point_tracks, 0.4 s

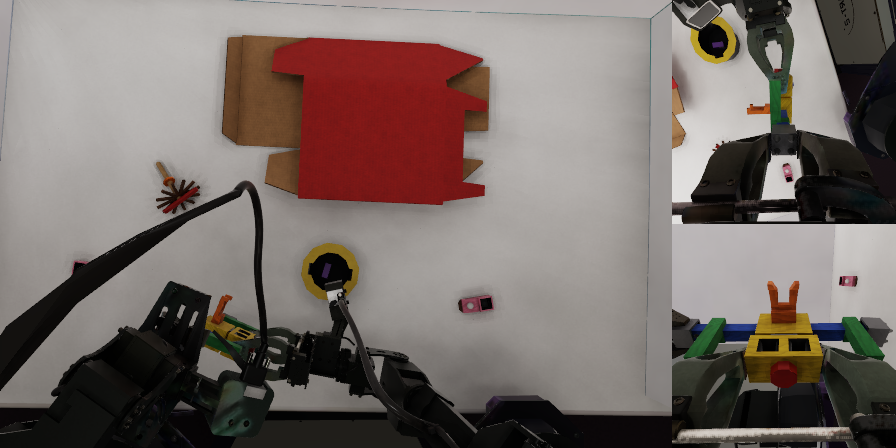R -124 165 676, -98 -19 1, -1 7 100, 59. L -170 141 566, -2 10 100, -40 91 -10, 23. Camera 854, 1 -7 -100
0: (331.2, 362.1, 0.675)
1: (239.2, 350.3, 0.637)
2: (249.6, 340.4, 0.715)
10: (149.9, 367.5, 0.447)
11: (179.1, 365.0, 0.564)
12: (195.2, 329.8, 0.568)

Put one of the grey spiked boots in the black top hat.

0: (331.9, 361.1, 0.675)
1: (243.0, 345.9, 0.657)
2: (248.0, 341.2, 0.696)
10: (135.4, 376.2, 0.414)
11: (174.9, 359.9, 0.533)
12: (182.8, 342.5, 0.534)
